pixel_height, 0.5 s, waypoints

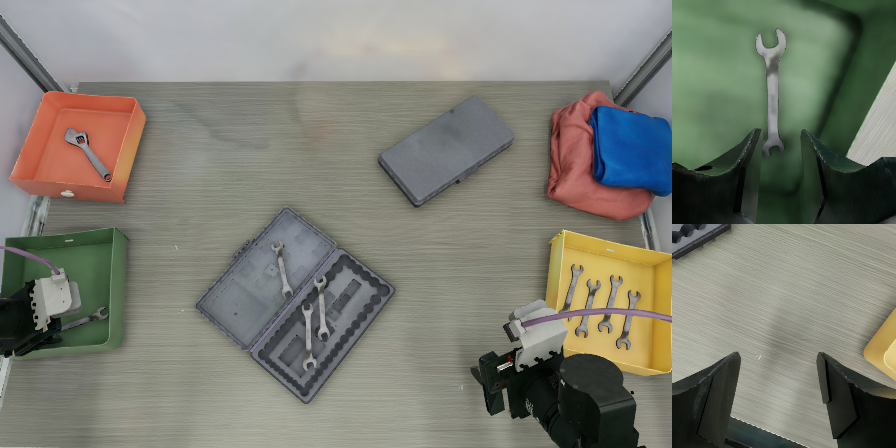R 230 726 76, -28 67 69, 93 0 38, 61. L -465 824 141, 44 89 15, 37 -3 -93, 31. Camera 863, 0 93 37, 100 0 0

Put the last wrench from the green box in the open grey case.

R500362136500500500501 L055321050508502498499
